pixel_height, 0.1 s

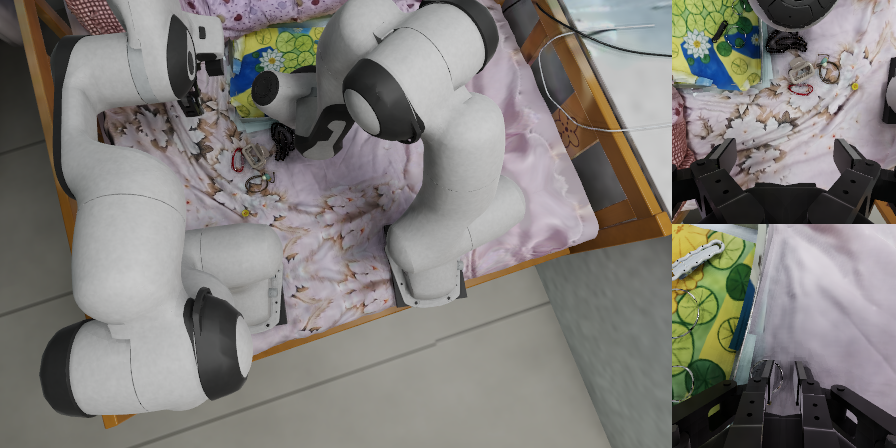R -34 1190 447, 32 94 12, 34 0 -94, 19. L -270 875 402, -2 100 -1, 12 -1 -99, 85. Camera 1214, 0 99 16, 100 0 0

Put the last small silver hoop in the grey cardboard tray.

R323126022500500500481
